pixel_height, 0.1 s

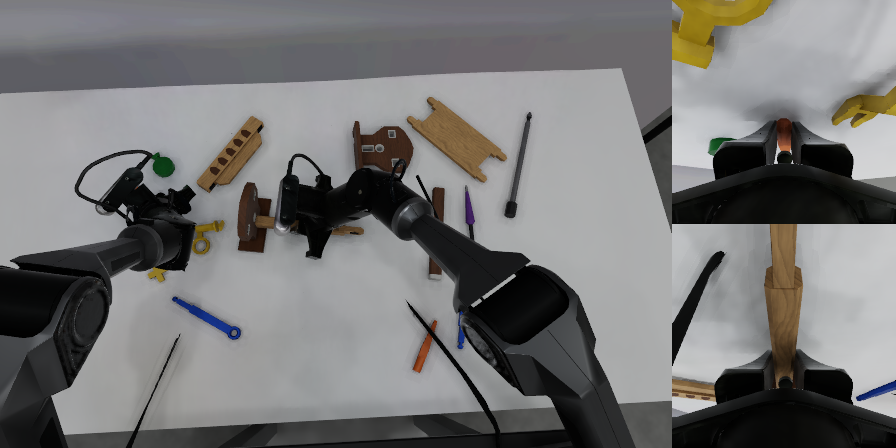R -69 743 244, -55 83 6, -11 0 -99, 18. L -338 759 282, -46 74 49, -72 0 -69, 12. Camera 774, 0 95 31, 100 0 0

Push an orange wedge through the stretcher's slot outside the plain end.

R298224032500500500485 L151206026500500500488
